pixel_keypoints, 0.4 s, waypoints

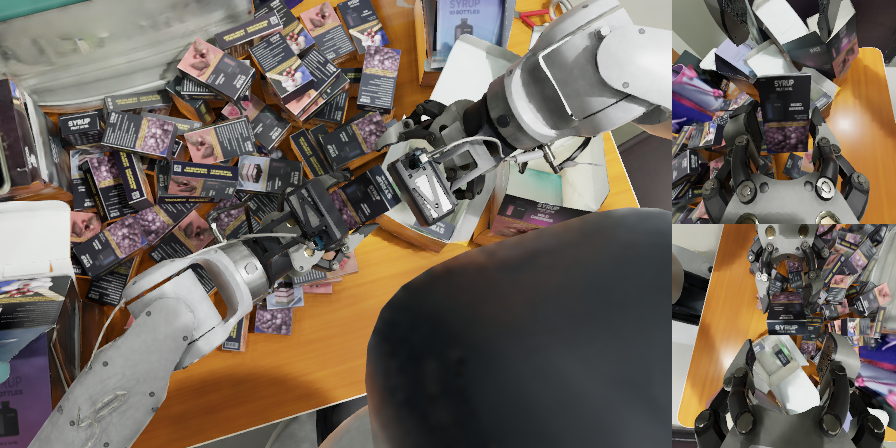R 75 -55 761, -62 33 71, -51 -86 -5, 76. L 22 -24 817, 77 -49 41, 52 86 5, 56. Camera 1022, 0 -20 -98

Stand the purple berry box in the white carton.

R618387544563506539519394539 L438546500534508500503432500
